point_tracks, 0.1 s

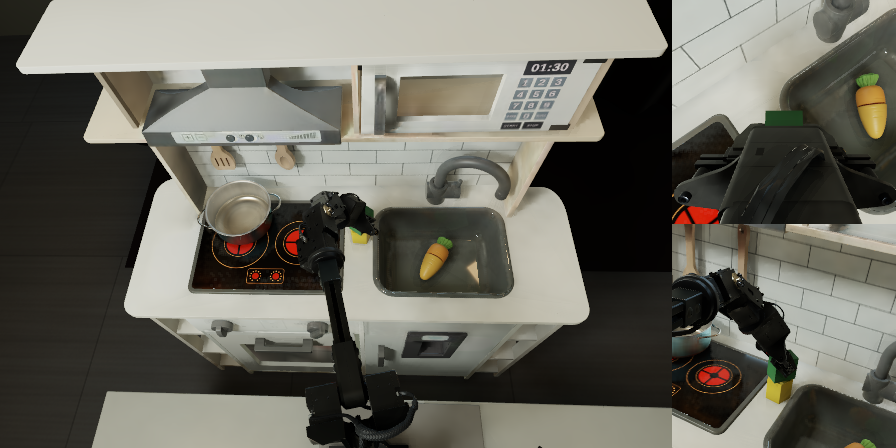R 42 -11 771, 43 -1 90, 77 52 -36, 26. Camera 797, -7 -49 -87
0: (329.8, 217.4, 0.663)
1: (350.0, 210.8, 0.780)
2: (371.1, 224.6, 0.763)

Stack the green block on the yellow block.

0: (329.8, 217.4, 0.663)
1: (346.3, 208.2, 0.783)
2: (375.1, 227.2, 0.760)
